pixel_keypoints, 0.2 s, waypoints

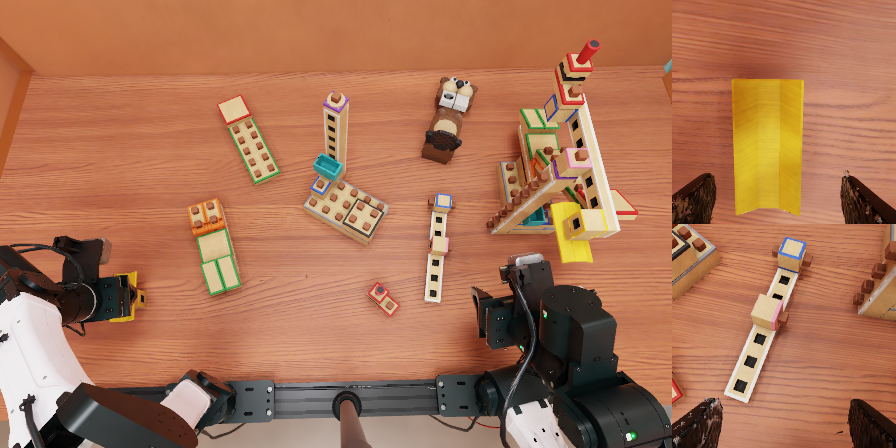R 253 105 613, -11 -38 92, 98 -17 5, 57. L -394 127 689, -3 9 100, 99 -11 4, 64. Camera 796, 0 -34 -94

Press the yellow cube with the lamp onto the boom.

R703673500634606500683592500 L226621486295604488249612489
